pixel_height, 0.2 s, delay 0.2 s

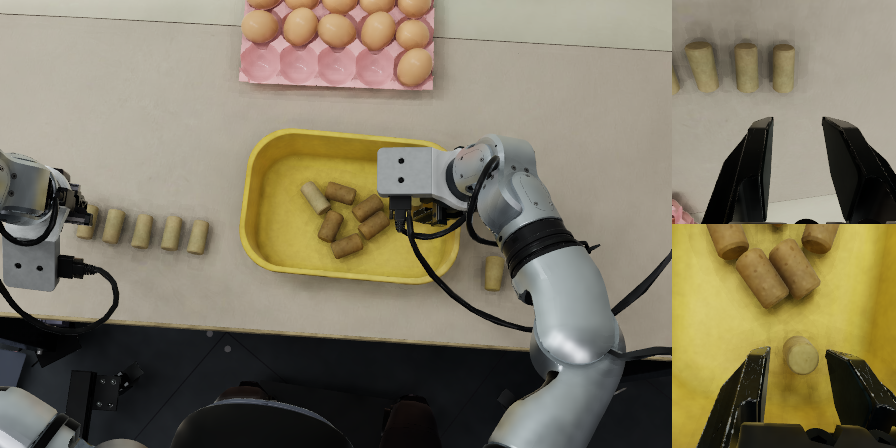R 94 863 250, -39 92 4, 3 -3 100, 33. L -293 811 227, -9 98 17, -99 -11 11, 28. Camera 904, 0 97 25, 100 0 0

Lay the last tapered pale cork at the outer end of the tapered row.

R415203025501501498499 L064208093500500500501
